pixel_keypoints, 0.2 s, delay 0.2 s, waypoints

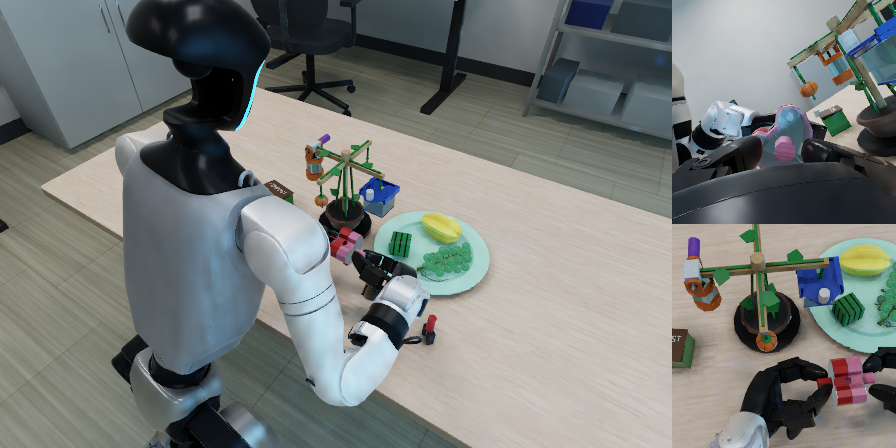R 46 60 791, -71 -61 35, 49 -7 87, 30, tips -34 65 133, -35 102 126, -59 42 53. L -5 36 817, 88 13 -46, 47 -5 88, 13, tips 23 74 117, 24 96 119, 54 44 49. Camera 694, 0 -73 -68

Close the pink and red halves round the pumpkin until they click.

R571609502515547498528542505t500500500i501498500 L446515498499528492495529506t500500500i500500500
